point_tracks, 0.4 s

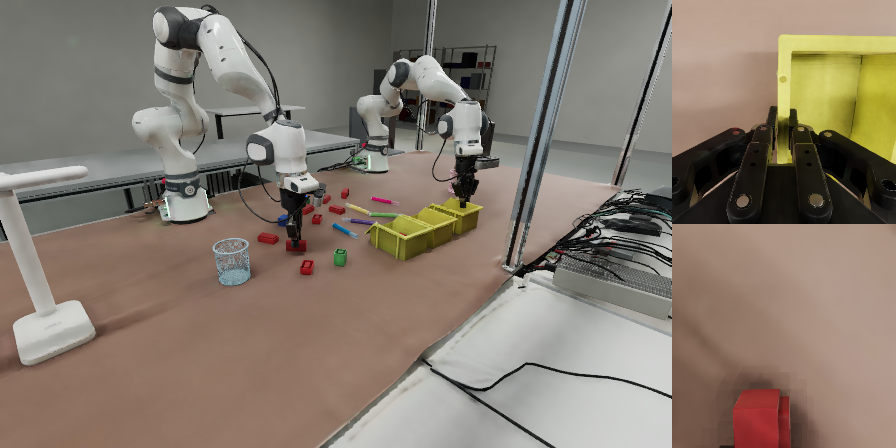R -123 53 1062, 1 92 39, -6 39 -92, 23. L 464 -72 1261, 4 97 25, -79 18 -59, 10. Camera 505, 0 -92 -40
0: (293.6, 204.2, 1.015)
1: (296.8, 238.3, 1.082)
2: (294.4, 244.4, 1.042)
10: (465.9, 170.7, 1.231)
11: (461.7, 204.7, 1.252)
12: (466.5, 203.4, 1.270)

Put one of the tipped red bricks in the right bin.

0: (317.3, 175.3, 0.997)
1: (317.9, 213.0, 1.053)
2: (318.5, 215.5, 1.035)
10: (465.9, 170.7, 1.231)
11: (462.5, 204.5, 1.255)
12: (465.7, 203.6, 1.267)
